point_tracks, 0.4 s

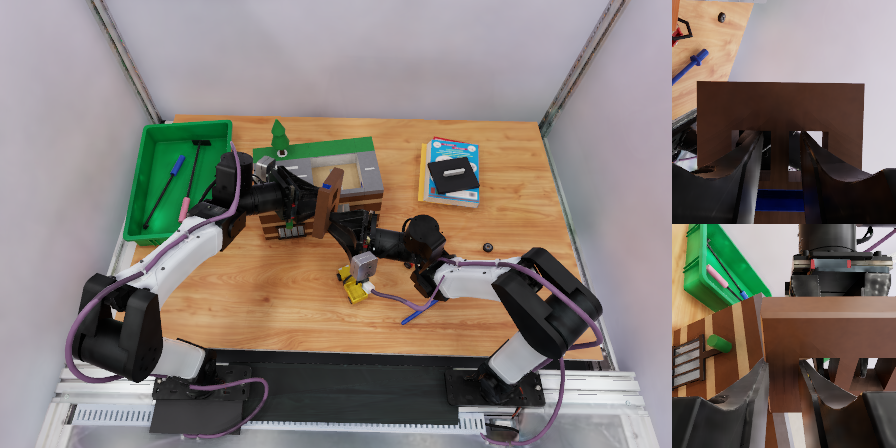R -11 0 869, -99 -17 3, 12 -80 -59, 23. L -23 -51 859, 86 -19 48, 15 -80 -58, 25. Camera 960, 0 -51 -86
0: (388.8, 233.8, 0.865)
1: (329.3, 232.2, 0.881)
2: (331.6, 215.4, 0.856)
10: (268.7, 208.7, 0.802)
11: (325.9, 189.3, 0.846)
12: (322.9, 207.8, 0.872)

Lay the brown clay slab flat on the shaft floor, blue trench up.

0: (389.2, 233.7, 0.866)
1: (330.6, 226.5, 0.877)
2: (331.8, 218.6, 0.865)
10: (268.7, 208.0, 0.801)
11: (325.3, 187.6, 0.846)
12: (322.4, 206.4, 0.873)
